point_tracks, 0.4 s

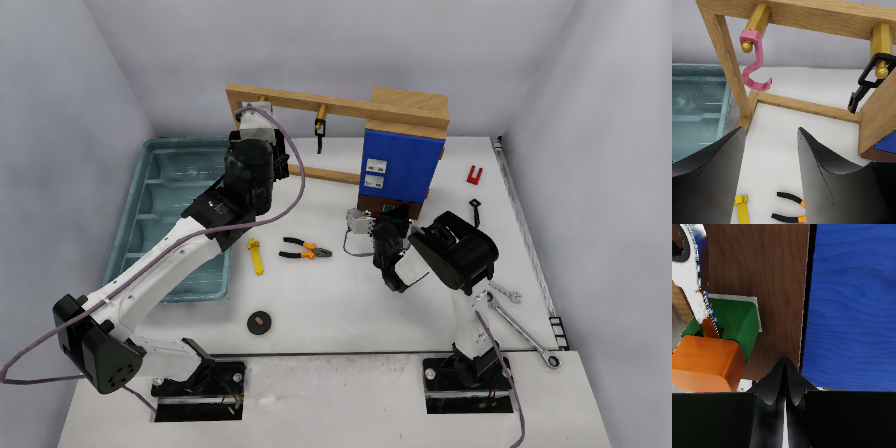R 184 -44 1041, 16 -75 64, 5 -65 -76, 0. L -144 -150 780, -6 -74 67, 100 -5 3, 44. Camera 942, 1 -53 -85
0: (401.1, 242.1, 0.964)
1: (402.8, 210.3, 1.049)
2: (404.2, 205.3, 1.033)
10: (261.0, 190.2, 0.699)
11: (281.3, 149.7, 0.781)
12: (249.7, 150.9, 0.779)

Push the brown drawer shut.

0: (409.8, 234.8, 0.976)
1: (408.2, 203.7, 1.061)
2: (409.4, 198.7, 1.046)
10: (261.3, 190.2, 0.700)
11: (281.6, 149.8, 0.781)
12: (249.8, 151.0, 0.779)
